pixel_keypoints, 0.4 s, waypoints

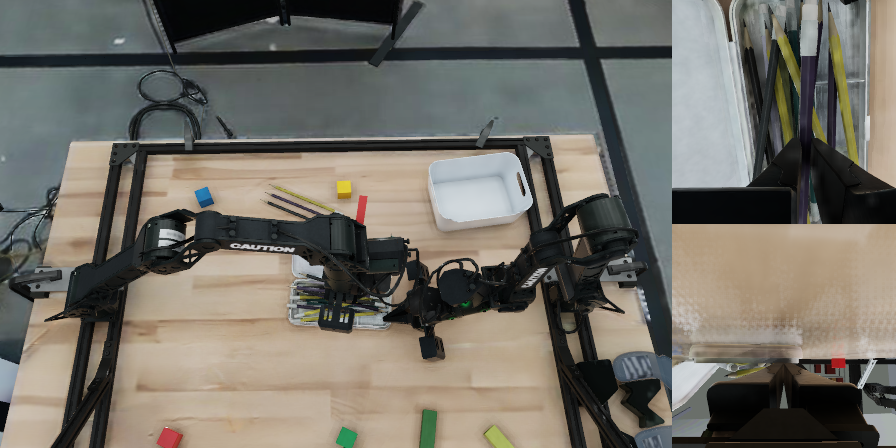R 105 185 1031, -87 30 40, 11 90 -42, 0. L 16 129 1007, 7 43 90, -15 90 -42, 5. Camera 1035, -1 -42 -91

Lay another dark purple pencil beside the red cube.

R612620501554634504556649503 L499580475502620479504606477
